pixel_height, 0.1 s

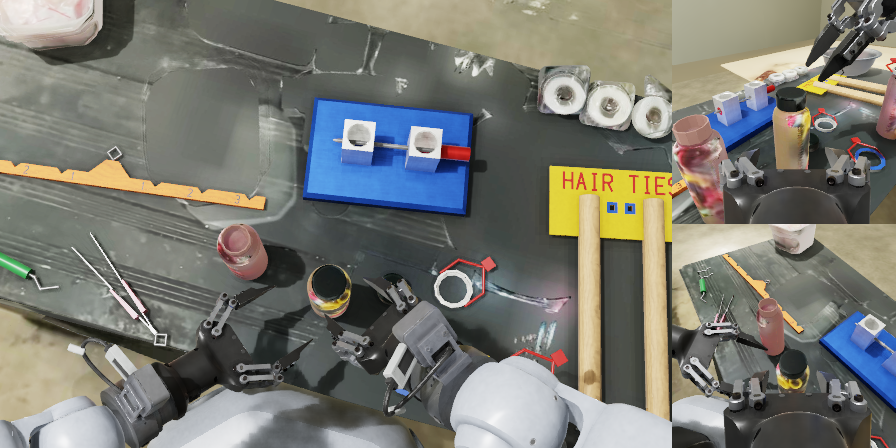R 15 939 123, -44 77 46, 72 0 69, 60. L -58 1024 116, 74 42 52, 57 0 -82, 82. Camera 1134, 0 98 22, 100 0 0

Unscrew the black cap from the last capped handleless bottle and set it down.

R348299197500500500501 L289316109500500500501
